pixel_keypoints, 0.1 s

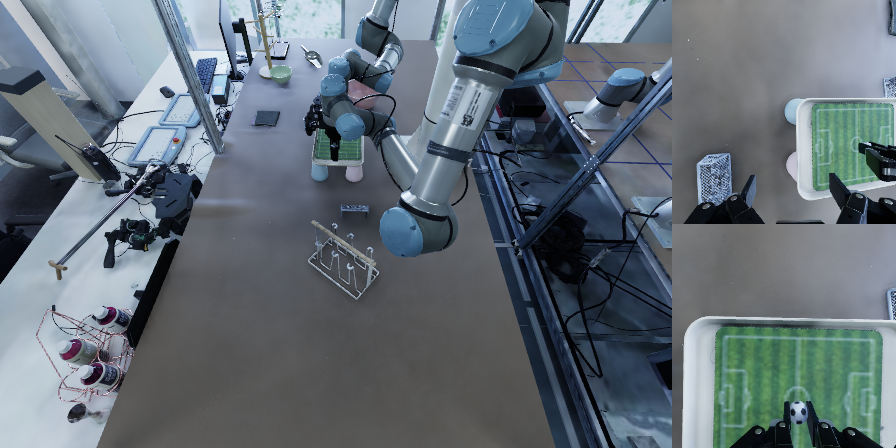R 11 -387 1357, 0 58 81, 5 -81 58, 22. L -1 -278 1183, 2 41 91, 5 -91 41, 88. Camera 1004, -1 -58 -81

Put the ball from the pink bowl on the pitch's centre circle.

R503338511502374515503370506 L499360500501375500499409500
